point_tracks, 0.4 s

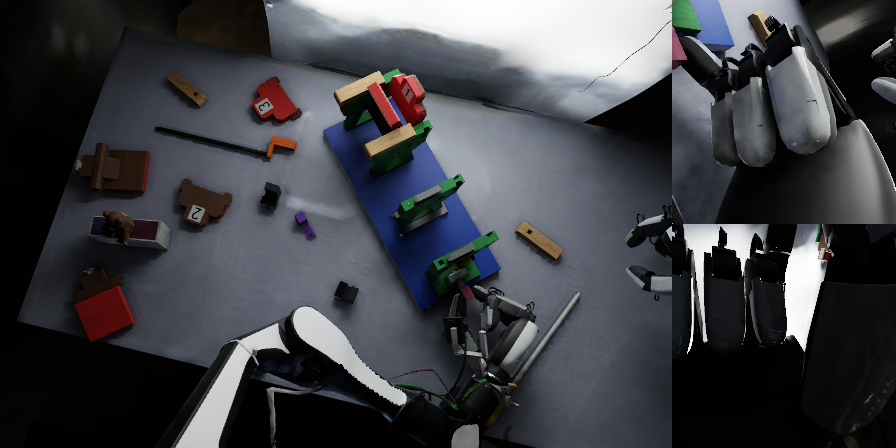R 458 49 857, -77 7 63, 2 100 -8, 26, tips 44 100 71, 47 47 76, 26 78 11, 41 75 -2, 54 74 -18. L 224 122 953, -27 -36 89, 89 -45 9, 14, tips 40 -91 73, 40 -50 76, 23 -72 15, 36 -75 1, 52 -72 -12. Camera 985, 0 -24 -97
0: (730.4, 252.7, 0.781)
1: (634.0, 240.8, 0.859)
2: (636.0, 270.7, 0.855)
3: (0.044, 0.100, 0.071)
4: (0.047, 0.047, 0.076)
5: (0.026, 0.078, 0.011)
6: (0.041, 0.075, -0.002)
7: (0.054, 0.074, -0.018)
10: (505.8, 333.1, 0.846)
11: (476.4, 290.7, 0.955)
12: (459.0, 300.0, 0.952)
13: (0.040, -0.091, 0.073)
14: (0.040, -0.050, 0.076)
15: (0.023, -0.072, 0.015)
16: (0.036, -0.075, 0.001)
17: (0.052, -0.072, -0.012)

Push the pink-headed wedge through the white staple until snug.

0: (730.5, 252.7, 0.781)
1: (634.0, 238.9, 0.859)
2: (636.3, 272.5, 0.855)
3: (0.044, 0.099, 0.070)
4: (0.047, 0.048, 0.076)
10: (503.9, 329.6, 0.849)
11: (470.7, 289.0, 0.956)
12: (460.6, 294.5, 0.954)
